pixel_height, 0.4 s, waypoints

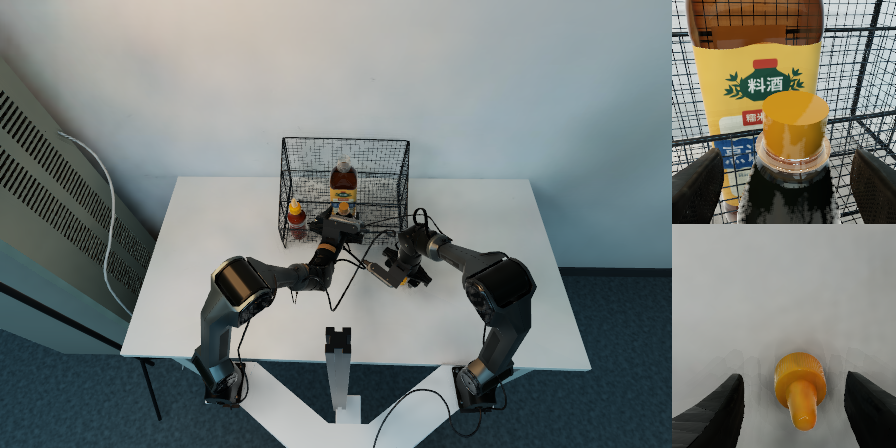R 175 977 432, 1 100 0, -75 1 66, 54. L 11 861 569, 30 19 94, 95 -1 -30, 69. Camera 1010, -1 85 53, 100 1 0

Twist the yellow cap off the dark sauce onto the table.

R419265098509504502501 L338224172498501501501
